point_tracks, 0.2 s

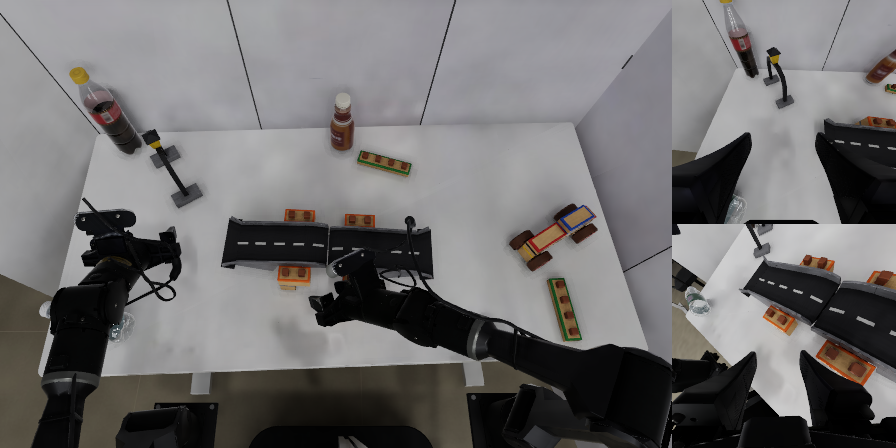R -15 130 764, -61 0 79, 75 -32 58, 55. L -327 20 722, -9 -38 92, 99 -9 6, 79. Camera 852, 0 -43 -90
0: (372.3, 305.0, 0.669)
1: (311.6, 303.8, 0.742)
2: (342.6, 286.6, 0.785)
10: (120.0, 268.9, 0.612)
11: (176.0, 233.1, 0.725)
12: (117.9, 238.1, 0.719)

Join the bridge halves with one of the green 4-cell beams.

0: (363.4, 279.4, 0.674)
1: (307.2, 277.2, 0.755)
2: (340.7, 263.4, 0.794)
10: (122.4, 271.5, 0.617)
11: (178.6, 236.2, 0.730)
12: (120.7, 241.6, 0.726)
